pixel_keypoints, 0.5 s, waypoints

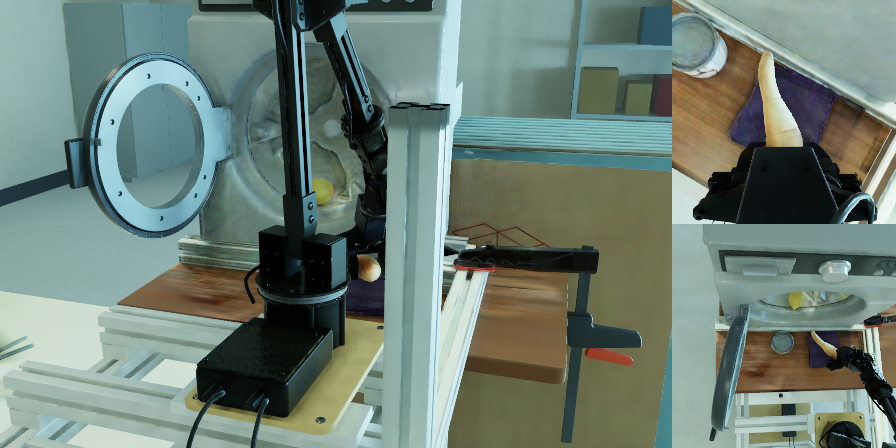R 43 59 935, -6 81 58, 98 -7 20, 31. Camera 392, 0 -96 -29

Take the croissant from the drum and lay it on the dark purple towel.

R541479508525587510539586503
